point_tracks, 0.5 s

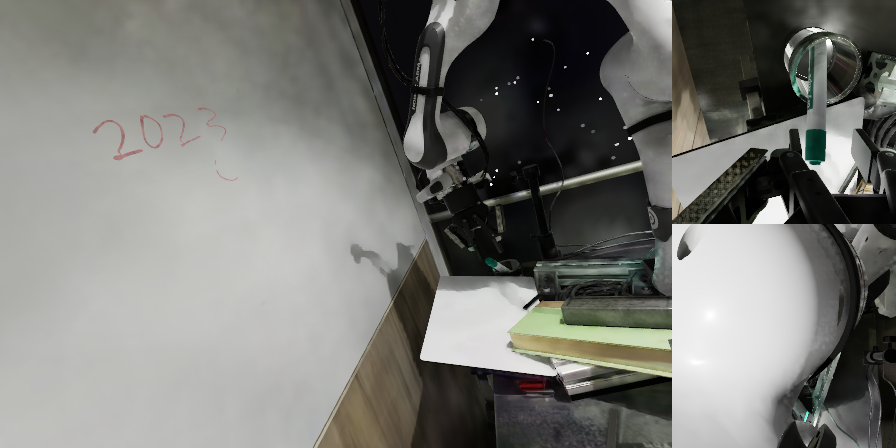R 355 64 755, 44 89 -10, 70 -40 -59, 42. Camera 451, -39 -90 -19
0: (465.1, 205.5, 0.767)
1: (477.2, 256.3, 0.773)
2: (503.2, 246.8, 0.737)

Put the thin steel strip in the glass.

0: (461.6, 193.4, 0.698)
1: (475.2, 243.7, 0.734)
2: (501.7, 236.7, 0.691)
